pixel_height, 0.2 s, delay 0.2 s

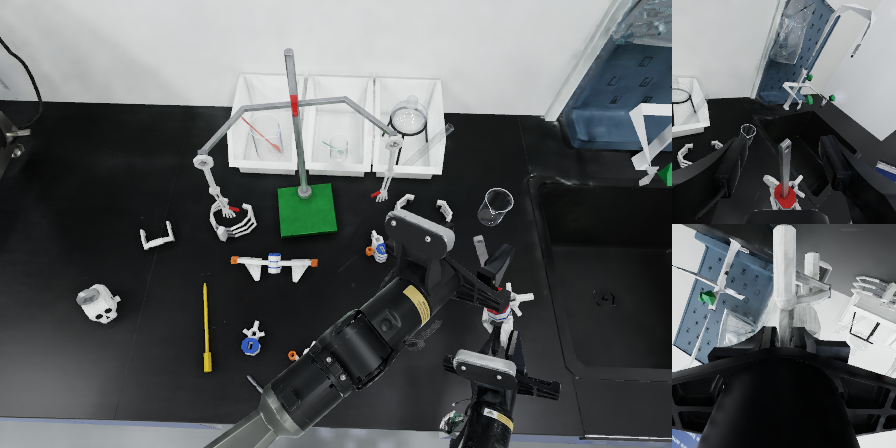R 267 689 166, 42 20 89, -85 42 31, 8. L 174 498 240, 72 22 66, 69 -39 -62, 63. Camera 839, 0 88 47, 100 0 0

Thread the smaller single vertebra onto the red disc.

R506337150500500500492 L452280334497506498500
